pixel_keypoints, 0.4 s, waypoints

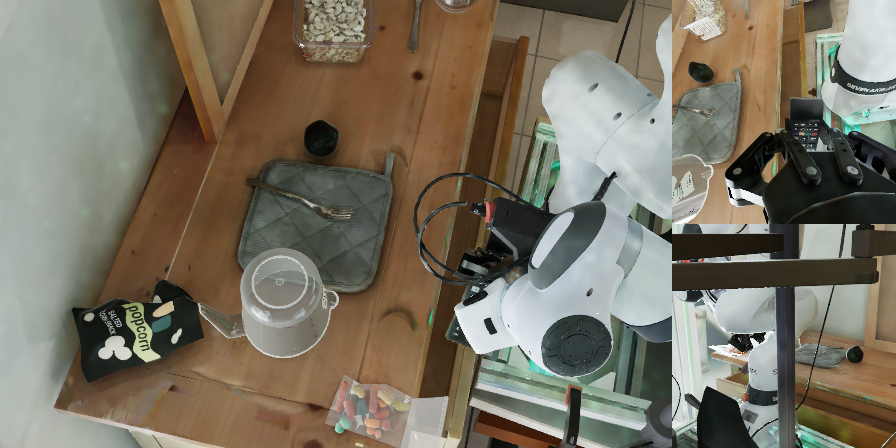R 220 51 1159, -5 -21 98, 95 29 11, 42. Camera 1122, 0 -49 -87

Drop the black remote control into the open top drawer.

R664622542635578539649585536
